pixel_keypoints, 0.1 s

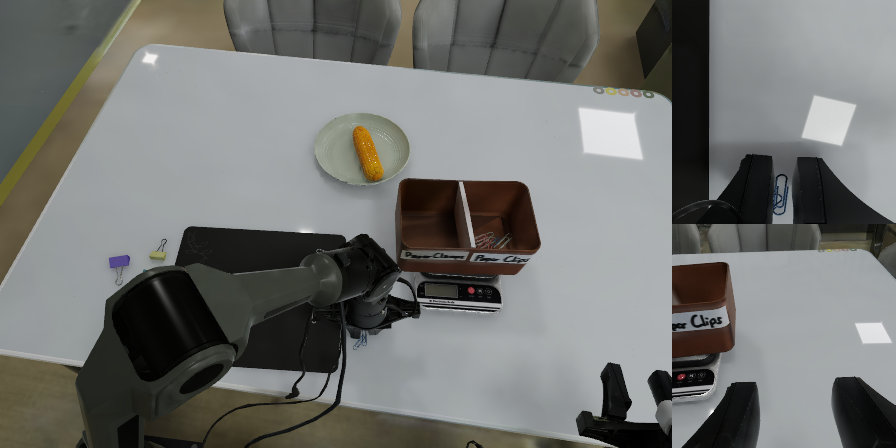R 352 184 540, 16 -63 76, 99 12 -11, 36. L 46 166 744, 3 52 85, 100 0 -4, 8. Camera 733, 0 -53 -85

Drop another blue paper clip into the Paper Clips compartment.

R839879500775728499821740500 L531615501536658500522657500
